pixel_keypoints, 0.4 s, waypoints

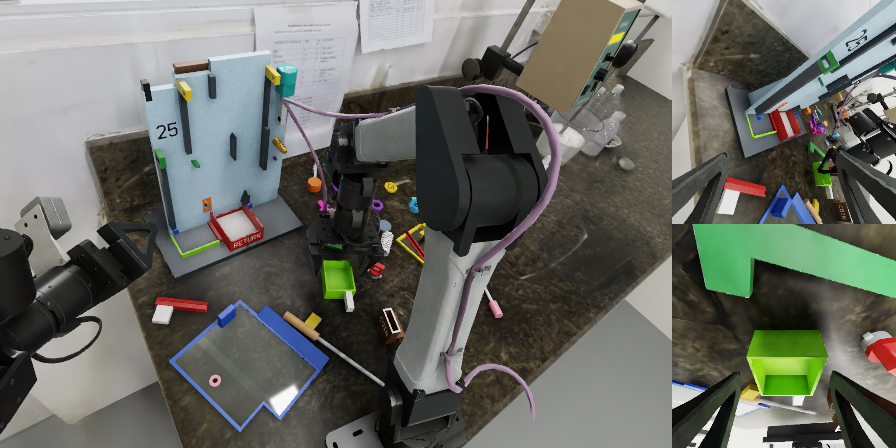R 6 82 687, -17 82 54, 97 5 23, 73. L -278 30 503, 16 -43 89, 82 -44 -37, 90. Camera 597, 20 -64 -74

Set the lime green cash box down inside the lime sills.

R513499516478579516525579514 L217617500
